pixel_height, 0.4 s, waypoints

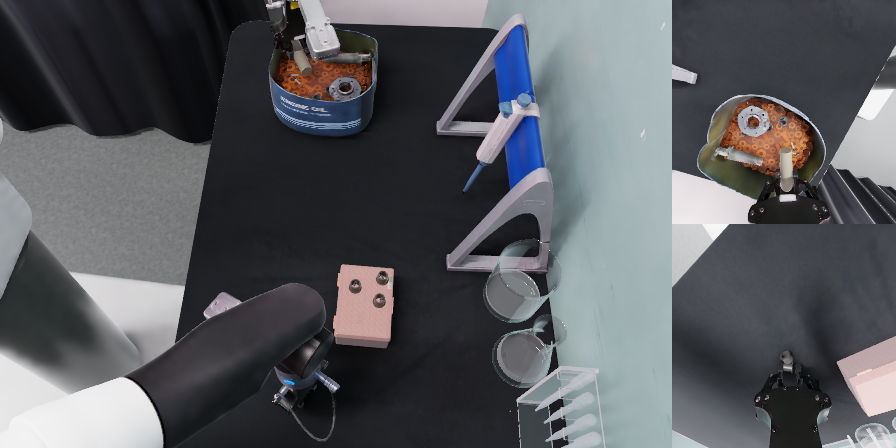R -48 867 192, 1 100 0, 60 0 80, 24. L -69 772 783, -3 100 5, -93 -1 -36, 21. Camera 888, 0 88 48, 100 0 0

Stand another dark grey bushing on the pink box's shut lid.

R304393018500500500499 L299046124500500499479
